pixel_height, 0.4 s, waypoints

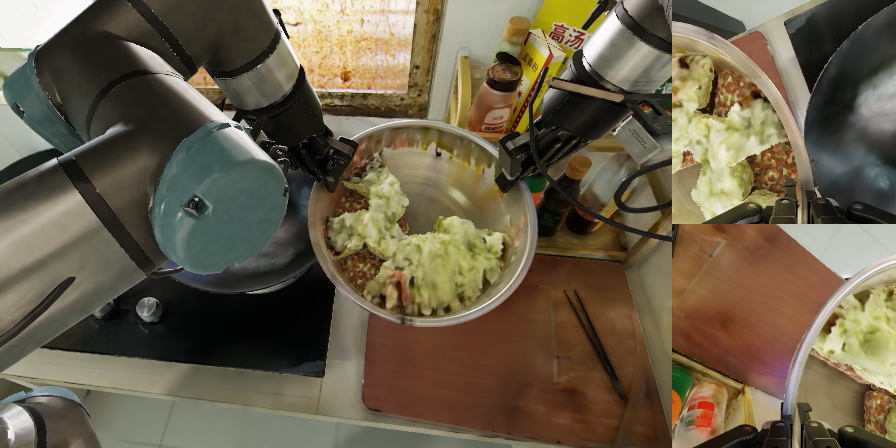R 198 406 346, -28 96 6, -89 -23 -39, 7. L -34 399 352, 27 96 12, -86 19 47, 8. Camera 762, -5 82 58, 100 6 0

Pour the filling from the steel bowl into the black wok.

R508178361501501500493 L325175369501501500492
